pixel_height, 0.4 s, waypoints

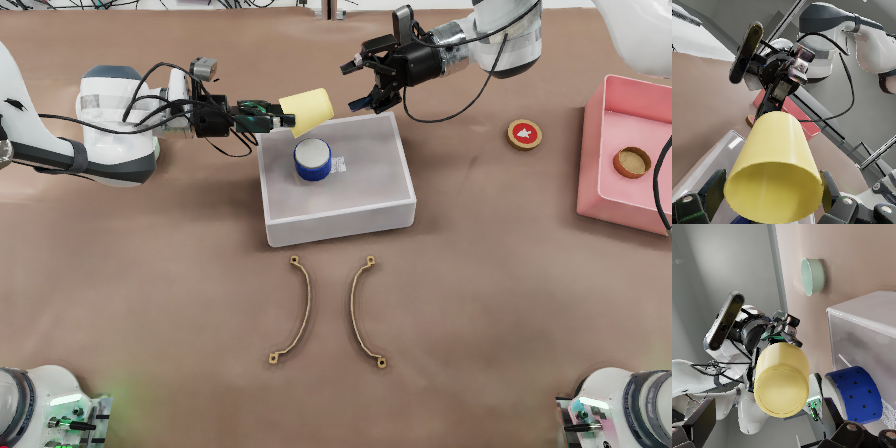R 16 635 519, -93 13 -35, 18 98 -12, 84. L -86 657 480, 98 15 11, 18 -64 -75, 74. Camera 867, 0 93 37, 100 0 0

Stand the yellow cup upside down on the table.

R326103216500500499501 L291116211500500501460
